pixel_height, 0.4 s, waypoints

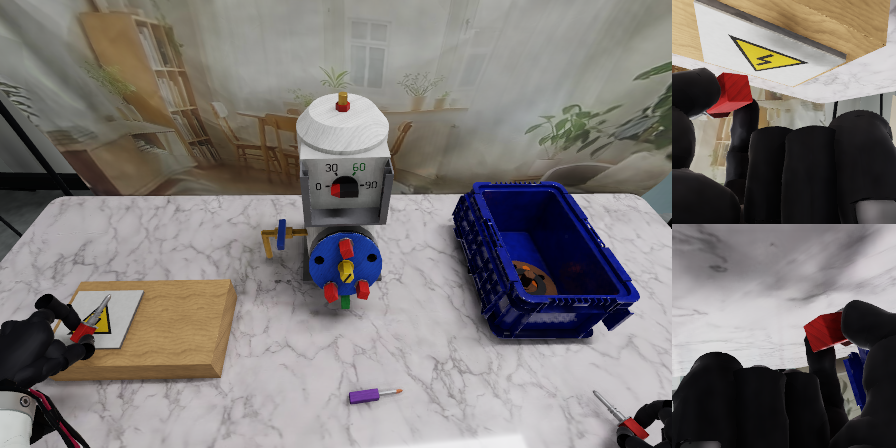R 452 587 127, -28 69 67, -92 0 -38, 15, tips -10 -145 193, -1 -160 185, -30 -138 95, -13 -136 83, 2 -128 80. L -392 496 234, 37 71 60, -79 -11 61, 19, tips -29 153 183, -19 169 178, -29 139 86, -18 136 76, 1 130 70. Camera 624, 0 73 68, 100 0 0

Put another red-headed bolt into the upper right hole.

R631400110500517549485t500500500i500500500l500500500 L148360114508543529481t500500500i500500500l500500500
